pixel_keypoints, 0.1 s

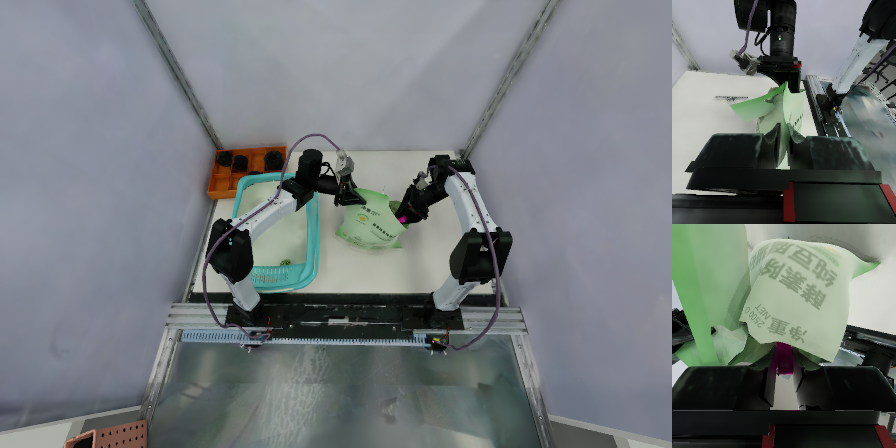R 198 -14 855, -62 39 68, 73 60 32, 20. L 85 -79 832, 99 17 3, -11 78 -62, 10. Camera 970, -3 -49 -87

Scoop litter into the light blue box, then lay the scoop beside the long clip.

R592467508559486514562493502 L492453501529465508528459500
